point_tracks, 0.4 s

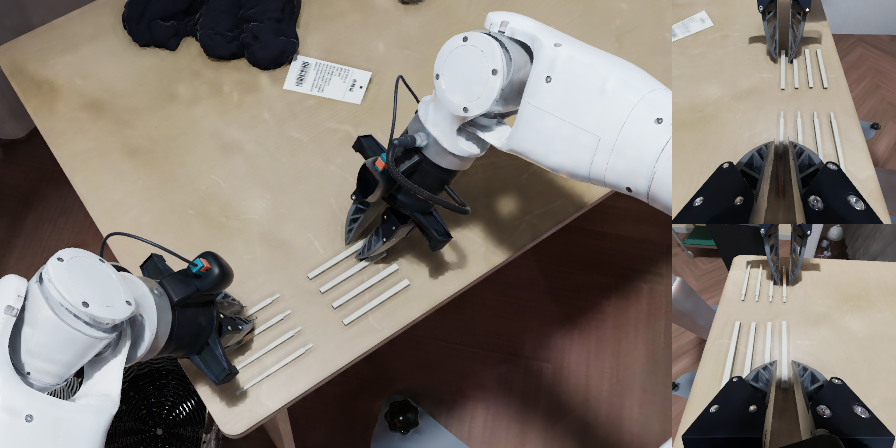R 28 20 897, -47 66 58, -56 -74 38, 17. L -105 99 857, 47 9 88, 57 73 -38, 18. Camera 820, 0 -46 -89
0: (419.0, 165.7, 0.827)
1: (371.1, 254.2, 0.890)
2: (351.8, 229.3, 0.904)
10: (163.4, 318.9, 0.752)
11: (246.9, 330.9, 0.850)
12: (228.5, 303.4, 0.864)

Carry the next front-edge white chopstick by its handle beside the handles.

0: (429.1, 154.0, 0.810)
1: (377.5, 243.8, 0.873)
2: (358.8, 217.9, 0.888)
10: (162.4, 307.0, 0.734)
11: (248.1, 320.7, 0.832)
12: (228.9, 292.2, 0.846)
